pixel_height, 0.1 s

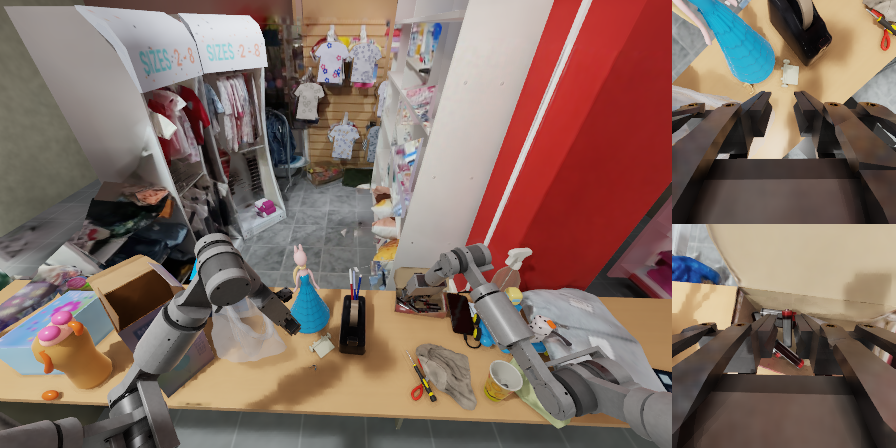R 271 774 635, -1 90 44, 100 -1 4, 19. L -116 618 420, 23 94 25, 71 1 -71, 26. Base. Camera 814, 0 58 81, 100 0 0

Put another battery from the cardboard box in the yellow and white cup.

R412298035500500500501 L290324196500500500502
